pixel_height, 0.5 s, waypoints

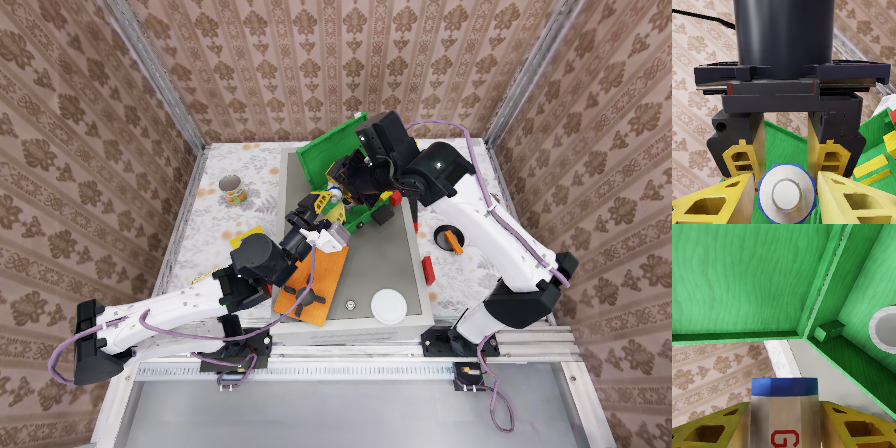R -8 492 385, -60 68 43, 60 73 -33, 32. L -20 474 324, 62 -16 77, 60 73 -33, 31. Camera 845, -3 87 50, 100 3 0

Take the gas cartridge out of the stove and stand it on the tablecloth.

R339183354500500500468 L333201371500500500469
